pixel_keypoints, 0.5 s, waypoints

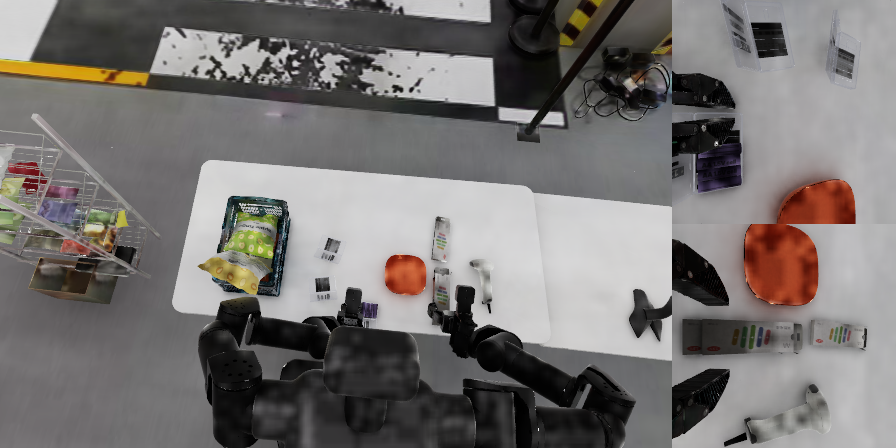R 360 273 1367, 5 -14 99, 99 11 -4, 72. L 50 286 1434, 7 -16 98, 99 13 -5, 11. Camera 1457, 1 -37 -93

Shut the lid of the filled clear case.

R618644500594622500624627500 L517644453526634457513632459
